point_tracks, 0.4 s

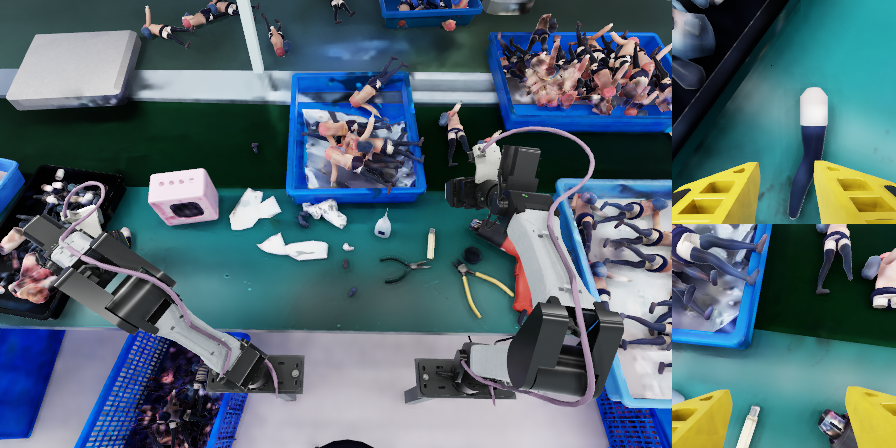R 300 -85 851, -11 -26 96, 99 -13 8, 67. L -552 52 923, -21 -7 97, 91 -38 17, 31. Camera 890, -1 -47 -88
0: (496.1, 196.7, 0.736)
1: (450.0, 189.0, 0.848)
2: (487.2, 184.1, 0.855)
10: (90.2, 252.5, 0.806)
11: (121.6, 241.2, 0.927)
12: (100.4, 249.3, 0.919)

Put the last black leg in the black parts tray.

0: (496.0, 196.7, 0.736)
1: (450.0, 189.1, 0.848)
2: (487.2, 184.1, 0.854)
10: (92.0, 255.7, 0.804)
11: (126.0, 240.6, 0.923)
12: (104.2, 246.2, 0.918)
